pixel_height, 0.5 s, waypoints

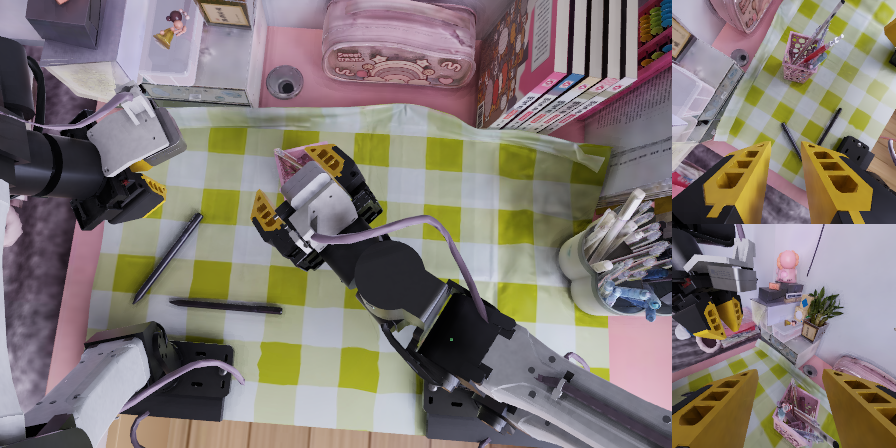R -49 560 170, -63 16 76, 74 -16 65, 62. L -207 588 179, 43 89 18, 46 -4 -89, 29. Camera 801, 0 98 21, 100 0 0

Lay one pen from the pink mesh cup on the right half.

R288185210504497496499 L148172227506503498501
